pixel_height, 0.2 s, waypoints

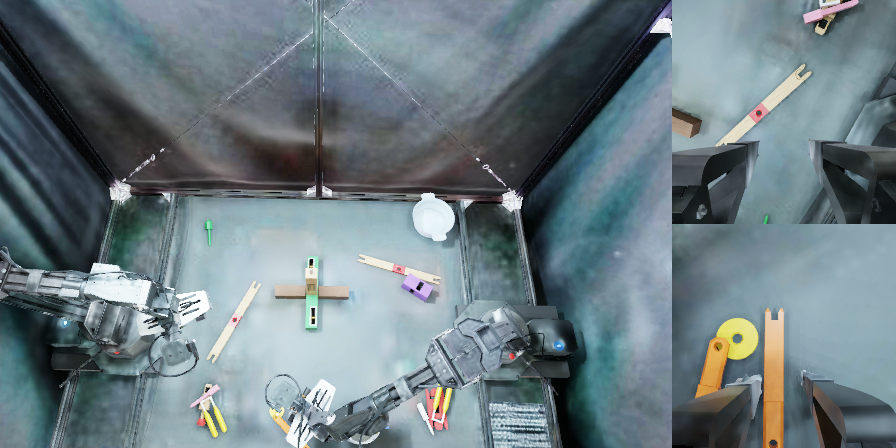R -51 1205 90, -39 88 27, 53 -2 85, 26. L -289 1037 254, 14 99 -1, -93 13 -35, 39. Camera 1228, 3 90 43, 100 -3 0

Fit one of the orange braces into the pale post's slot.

R296404036500500503499 L193320192500500500501
